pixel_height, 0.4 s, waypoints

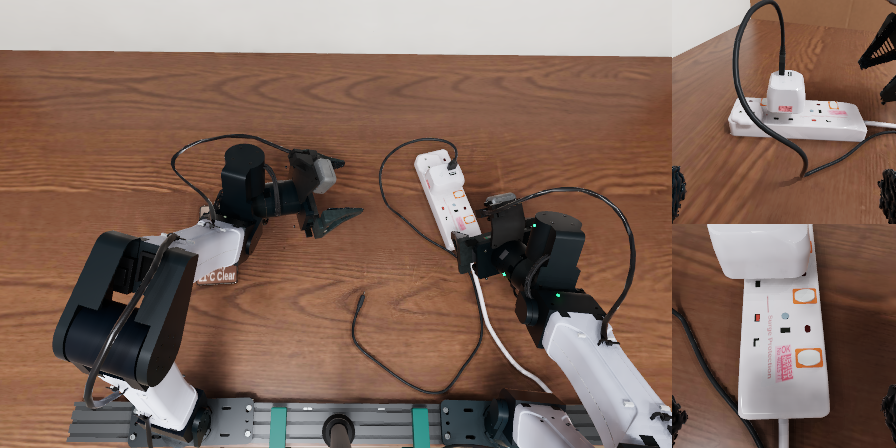R 265 703 259, -19 67 71, 96 -1 27, 93. L 27 663 319, 94 20 26, 27 -3 -96, 92. Camera 802, 1 93 36, 100 -2 0

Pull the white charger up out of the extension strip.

done
